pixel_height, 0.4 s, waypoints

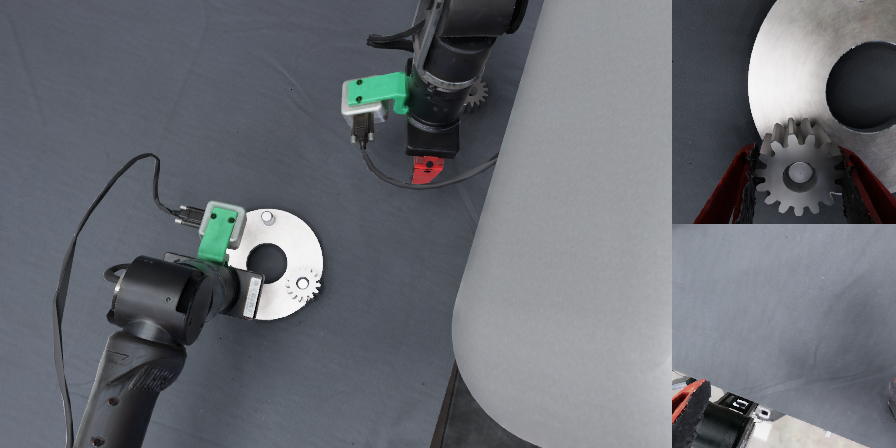R 93 663 230, -9 98 -20, 4 21 98, 90. L -133 750 86, 4 98 19, 98 0 -22, 42. Camera 779, 0 98 21, 100 0 0

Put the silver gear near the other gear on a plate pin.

R421144116500500500499 L224283026500500500483
